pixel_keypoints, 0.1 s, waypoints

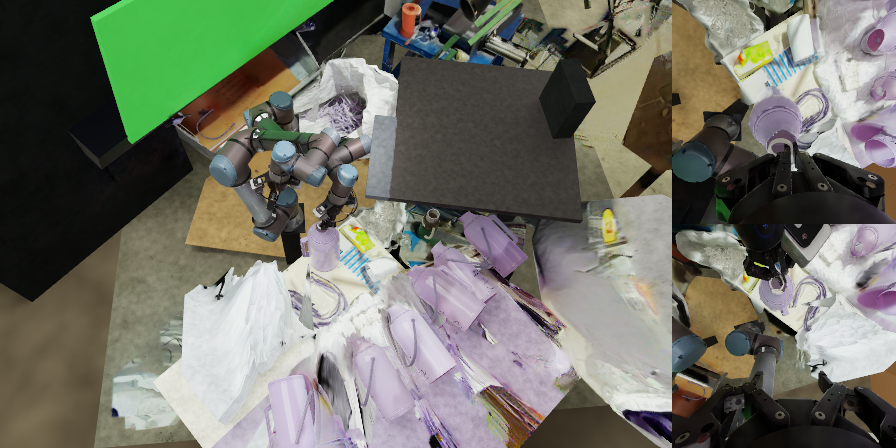R -241 -90 1928, -23 50 84, -19 82 -54, 87. L -50 11 2048, -31 64 71, 23 77 -59, 7. Camera 2481, 1 -46 -89

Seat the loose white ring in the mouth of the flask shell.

R442439500440450498434480501 L497476503489507504488503501
